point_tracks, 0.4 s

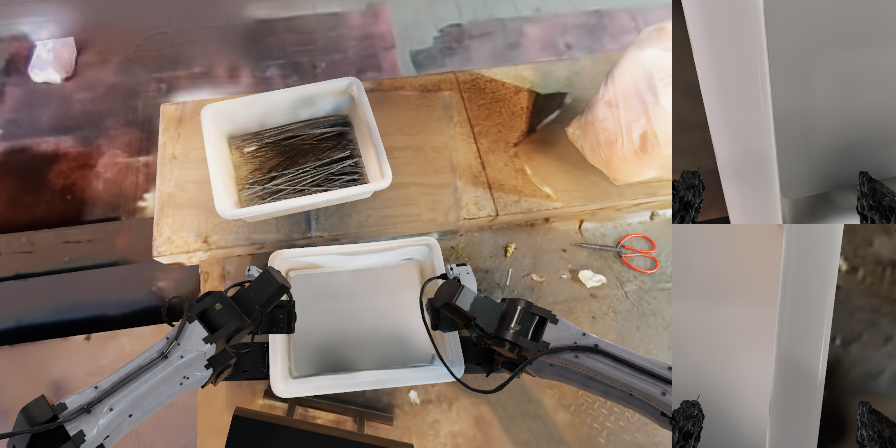R 244 184 793, -15 6 99, 98 -12 15, 75. L -130 210 783, 23 27 93, 97 -9 -21, 75. Camera 856, -1 -33 -94
0: (472.6, 316.4, 0.674)
1: (424.6, 308.8, 0.786)
2: (463.9, 302.4, 0.800)
10: (253.7, 316.7, 0.671)
11: (297.9, 317.5, 0.773)
12: (258.0, 318.8, 0.793)

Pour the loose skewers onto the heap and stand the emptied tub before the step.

0: (506.6, 307.5, 0.600)
1: (447.8, 297.6, 0.711)
2: (491.4, 294.1, 0.725)
10: (222.6, 306.9, 0.594)
11: (273.6, 300.6, 0.704)
12: (229.0, 303.5, 0.718)
